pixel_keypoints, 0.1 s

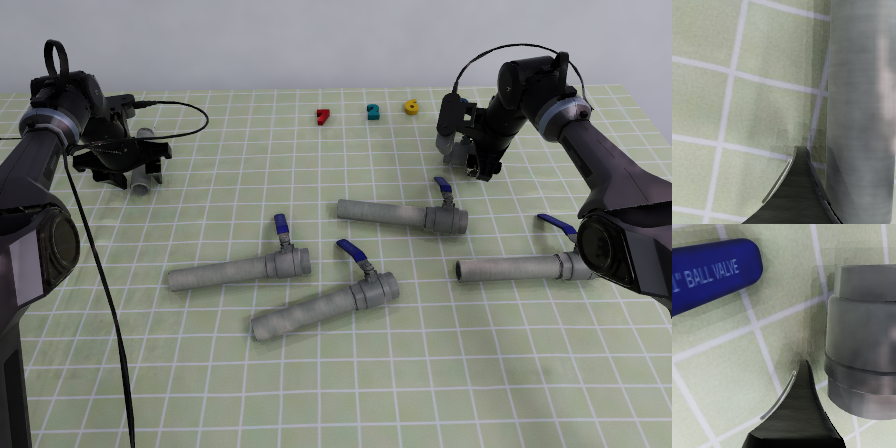R 249 -119 759, 2 29 96, 25 -93 27, 54. L -339 -80 748, -3 38 92, 98 -17 10, 54. Camera 551, -2 -62 -78

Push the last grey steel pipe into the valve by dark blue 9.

R663348500636426501643375499 L275374500326427500287436500
